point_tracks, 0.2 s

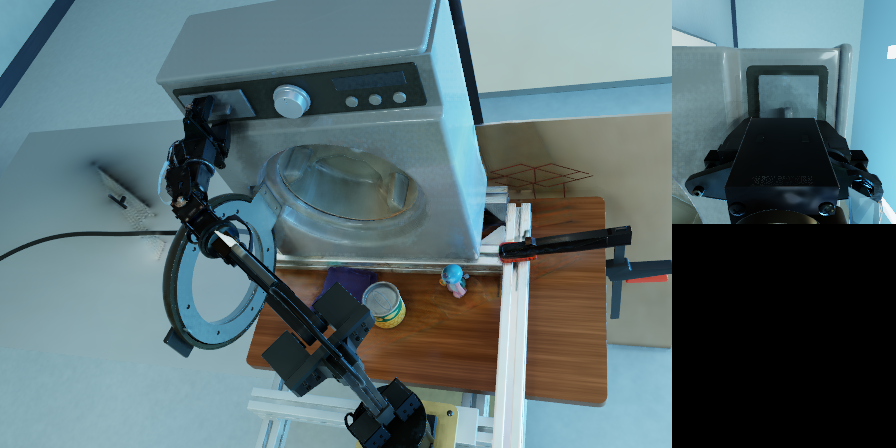R -172 -149 825, 5 -82 57, -33 -56 -76, 39. Camera 919, -33 -55 -76
0: (196.9, 184.0, 0.756)
1: (222.6, 131.2, 0.847)
2: (202.0, 101.8, 0.802)

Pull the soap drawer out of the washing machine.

0: (196.5, 183.2, 0.755)
1: (223.1, 129.7, 0.845)
2: (203.5, 100.7, 0.801)
